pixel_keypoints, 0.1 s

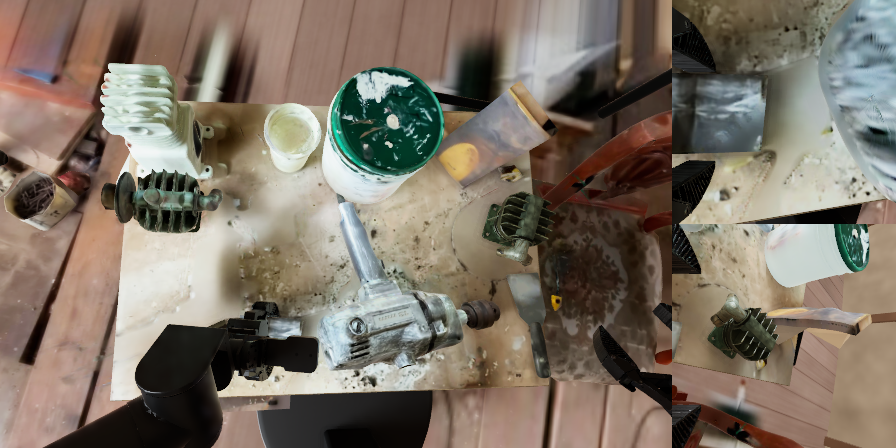R 445 138 667, -32 -66 68, 94 -27 19, 105. L -125 216 814, 15 18 97, -7 98 -17, 80. Camera 859, 12 -17 -98

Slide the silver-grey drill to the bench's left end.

L414676480432712482438626484
